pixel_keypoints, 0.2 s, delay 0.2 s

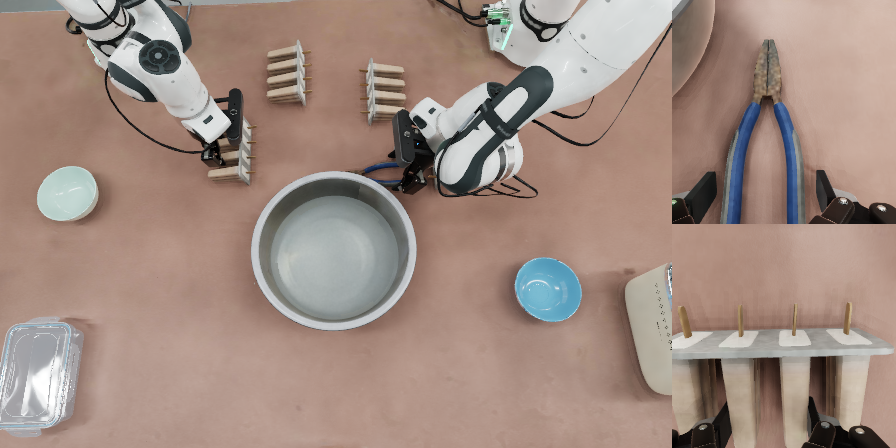R -280 -177 1137, 8 33 94, 3 94 -33, 61. L 138 -123 1129, -47 30 83, -6 -95 31, 84. Camera 1042, -3 -32 -95

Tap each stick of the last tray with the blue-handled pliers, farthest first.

R369354503387381497386403509 L588392497556393499560456496
